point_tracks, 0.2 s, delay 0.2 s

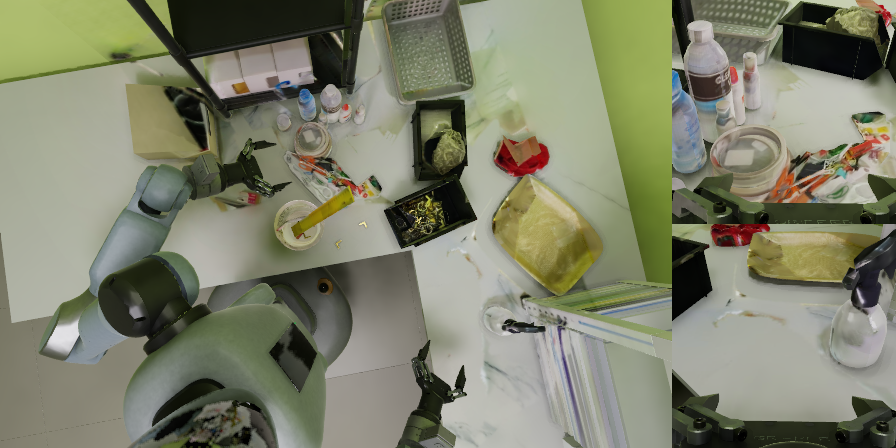R 276 321 930, 44 -61 66, 80 60 2, 103. L -129 -153 935, 74 -27 61, 40 91 -8, 103. Camera 1052, 1 -6 -100
0: (433.4, 395.9, 0.851)
1: (426.8, 337.5, 0.929)
2: (465.7, 366.8, 0.931)
10: (241.9, 172.1, 0.862)
11: (294.2, 185.3, 0.931)
12: (275.2, 141.2, 0.940)

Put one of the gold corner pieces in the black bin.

0: (427.4, 372.1, 0.867)
1: (419.9, 317.3, 0.948)
2: (456.0, 346.0, 0.957)
